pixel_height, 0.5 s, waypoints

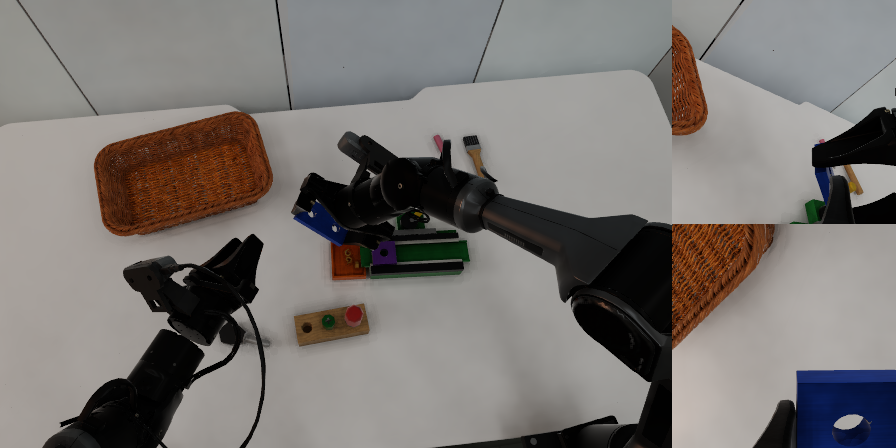R -18 691 291, -50 86 10, 80 51 -32, 84. L -117 602 216, 40 22 89, 70 -70 -14, 30. Camera 846, 0 92 38, 100 0 0

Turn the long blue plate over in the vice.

R271207223495517531459 L246251241500502500499
